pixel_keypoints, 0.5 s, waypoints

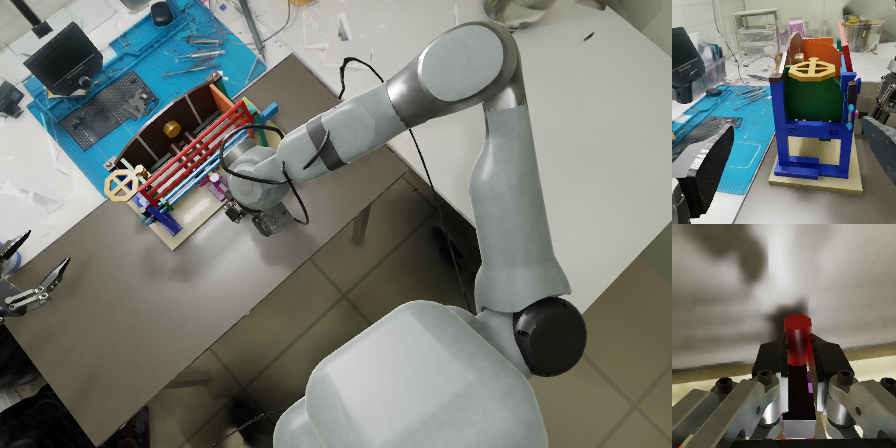R -200 -28 1095, -32 13 94, -71 62 -33, 15. L -480 38 883, 53 -75 39, 84 52 -14, 80. Camera 1074, 0 -26 -96

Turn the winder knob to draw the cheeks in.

R410469494405480493397488497 L159621500238558499191509500
